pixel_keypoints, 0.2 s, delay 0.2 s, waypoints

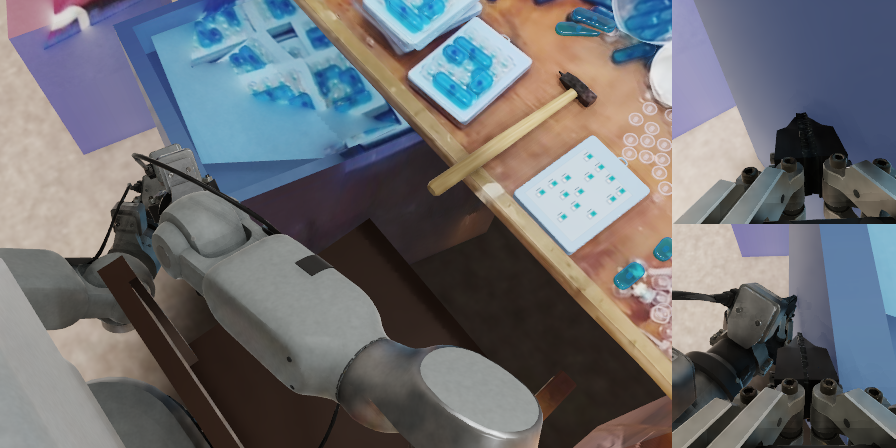R -222 -51 1051, -25 -20 95, 91 -37 16, 0. L -265 -76 1242, 10 -53 84, 99 11 -5, 0. Camera 777, 0 -40 -92

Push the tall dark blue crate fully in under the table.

R376456503367437504380430503 L341480488370424486358422487
